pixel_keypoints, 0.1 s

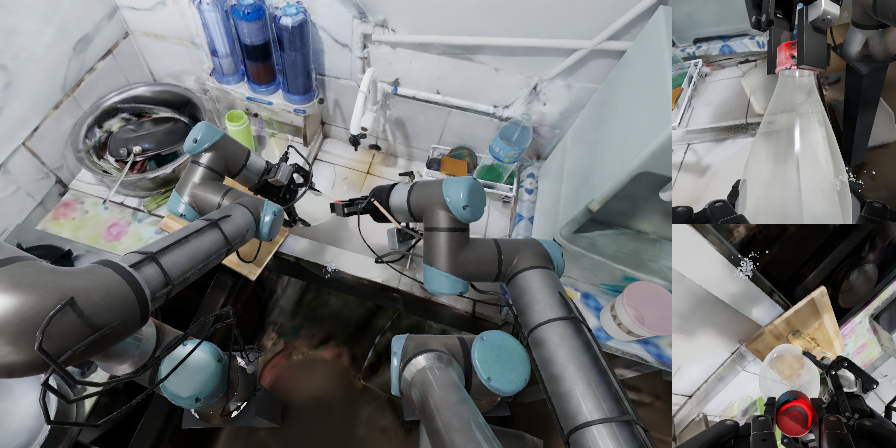R 10 -39 852, -66 0 75, -74 20 -64, 31. L -55 -35 937, 68 43 59, -32 90 -29, 78. Camera 986, 1 -51 -86

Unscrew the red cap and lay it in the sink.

R546470497508470484503477511 L439442500474495506481463494
